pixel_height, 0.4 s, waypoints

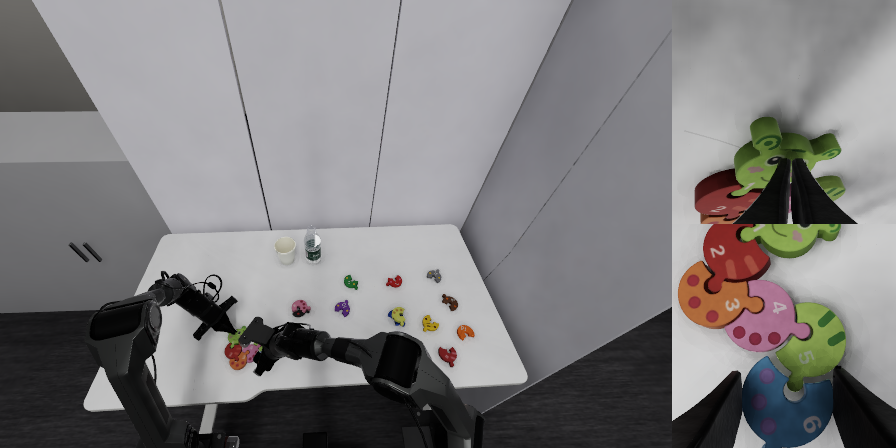R -188 836 302, -47 86 21, 45 3 89, 49. L -303 854 369, 52 84 -16, 66 -27 71, 0. Camera 880, 1 72 69, 100 -1 0

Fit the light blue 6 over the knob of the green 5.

R267351038500500499489 L232331023500501501500
